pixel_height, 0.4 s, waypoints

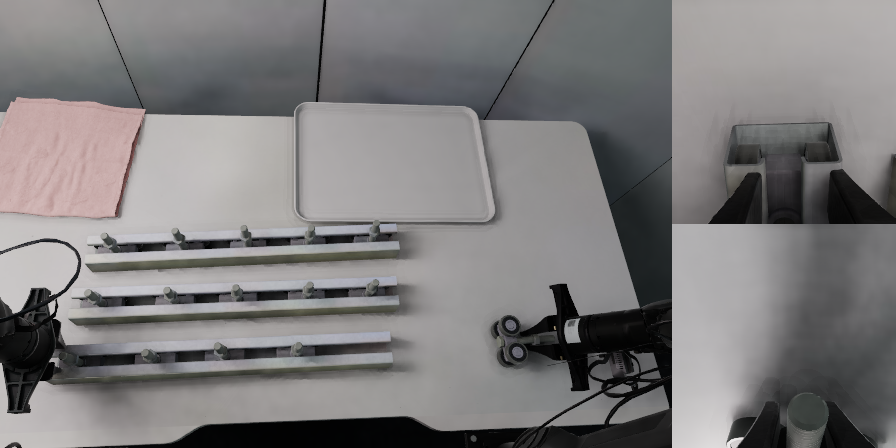R 403 824 179, -46 88 9, 11 16 -98, 17. L -352 789 133, 0 100 0, -6 0 100, 29. Camera 843, 8 90 42, 100 -9 0

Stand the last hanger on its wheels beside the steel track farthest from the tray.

R533335049501490492483 L055361047497499498501
